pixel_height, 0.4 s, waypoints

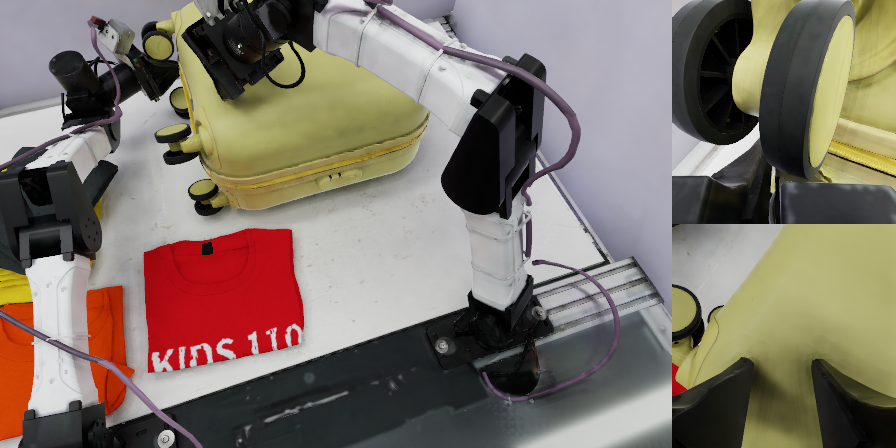R -156 466 512, -58 69 43, 61 2 79, 43. L -324 611 716, 71 -6 70, 70 -2 -72, 5. Camera 719, -1 87 49, 100 1 0

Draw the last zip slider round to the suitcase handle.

R237087241499505495499 L176078105498519503495
